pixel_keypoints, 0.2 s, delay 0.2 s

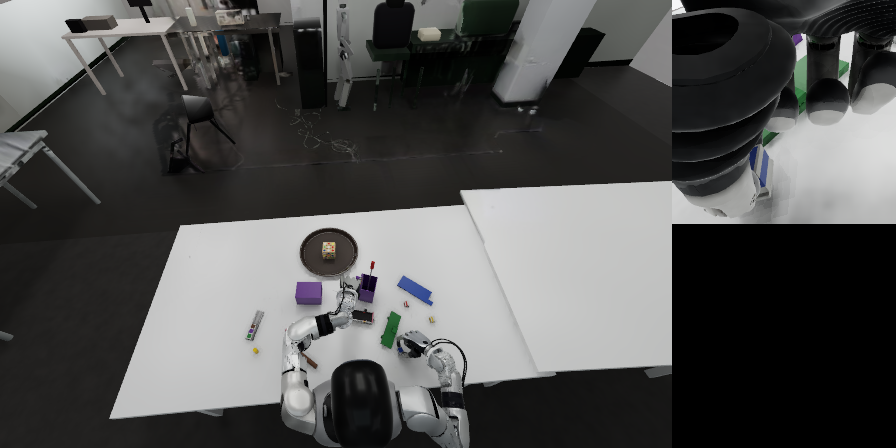R 232 448 969, -45 70 56, 35 71 -61, 18, tips -6 -84 129, -7 -115 130, 4 -79 86, 19 -84 84, 33 -87 74. L 63 256 1006, 2 61 79, 18 -78 60, 54, tips -16 65 137, -17 133 134, -1 79 85, 14 83 83, 28 83 77. Camera 1062, -2 -64 -77

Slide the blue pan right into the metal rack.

R584660500561680494564689506i500500500m500500500r500500500 L518581500518588503516620497t500500500i500499500
